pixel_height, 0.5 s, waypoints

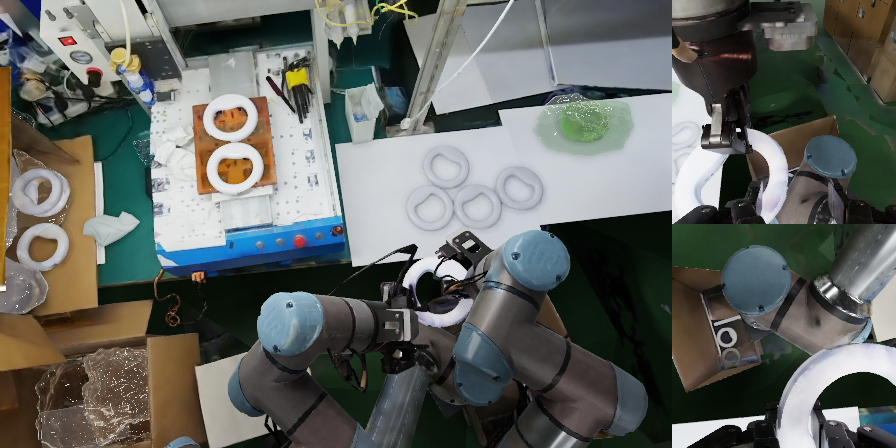R 250 848 109, 0 100 0, -100 0 -2, 29. L 144 782 40, 68 74 2, -1 4 -100, 56. Camera 1220, 0 96 28, 100 0 0

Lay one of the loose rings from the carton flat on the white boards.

R467293373500500500471 L348259360502459486501
